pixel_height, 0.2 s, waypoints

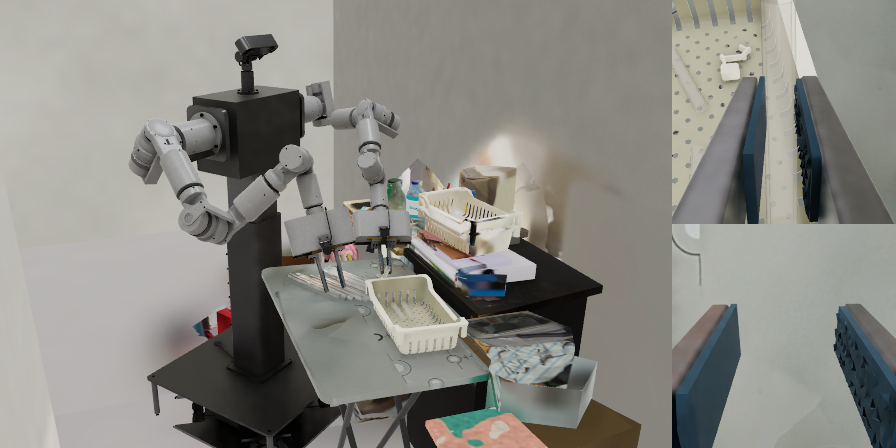R -4 687 1446, 26 87 -42, -96 17 -23, 34. L 136 718 1612, 4 56 -83, -100 -1 -6, 11. Camera 856, 0 34 94, 100 0 0

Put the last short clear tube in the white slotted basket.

R334285169500500500501 L386273127500500500496
